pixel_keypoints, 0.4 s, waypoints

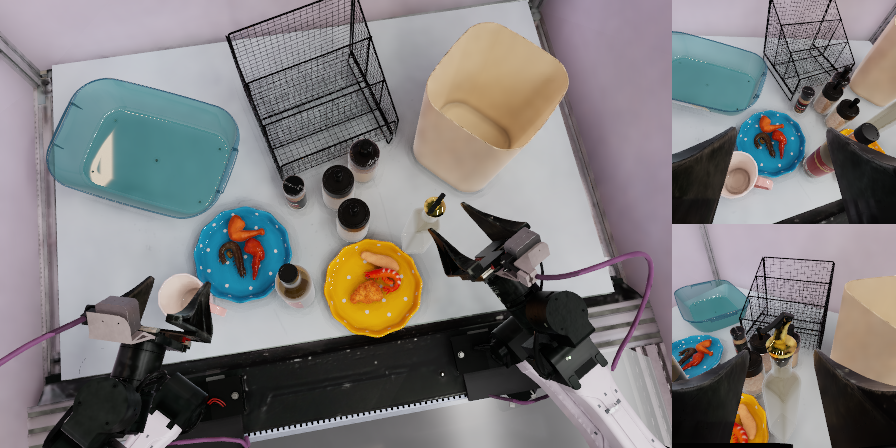R 180 -4 802, -61 -79 4, 78 -60 16, 62. L -231 89 743, 15 -91 38, 97 7 -22, 86. Camera 1046, -1 -26 -97

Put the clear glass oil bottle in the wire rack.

R640571566577507568612465566
